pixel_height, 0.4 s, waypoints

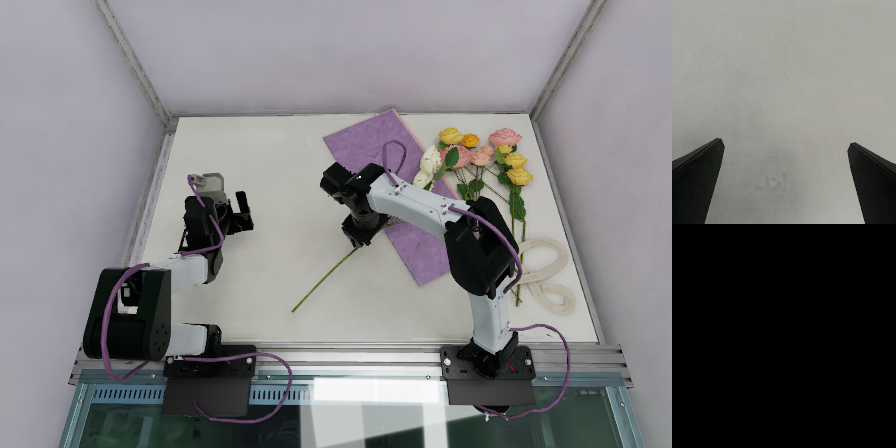R 38 872 439, 12 98 17, -73 -3 68, 5. L -285 865 530, 0 40 92, 100 -8 4, 87. Camera 950, -2 87 49, 100 2 0

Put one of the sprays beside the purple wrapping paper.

R353253026498514498495 L241215091486514501494
